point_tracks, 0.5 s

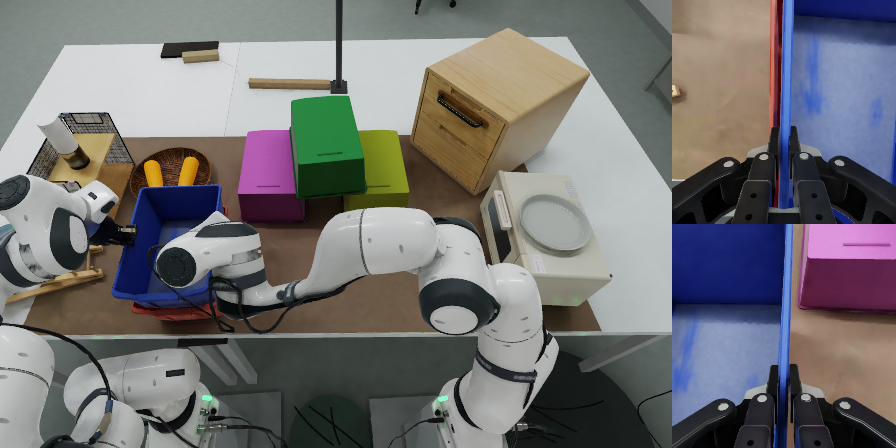R -308 30 996, -13 -12 98, 99 -4 13, 10. L -519 45 979, 6 29 96, 99 -13 -3, 10. Camera 1078, 0 -56 -83
0: (205.7, 243.6, 0.877)
1: (208.8, 236.0, 0.994)
2: (221.1, 235.4, 0.997)
10: (97.5, 229.0, 0.864)
11: (134.3, 241.4, 0.978)
12: (122.5, 242.9, 0.979)

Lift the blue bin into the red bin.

0: (213.6, 255.1, 0.944)
1: (217.2, 246.5, 1.061)
2: (224.8, 246.2, 1.063)
10: (113.5, 244.1, 0.932)
11: (143.9, 253.5, 1.047)
12: (136.5, 254.5, 1.047)
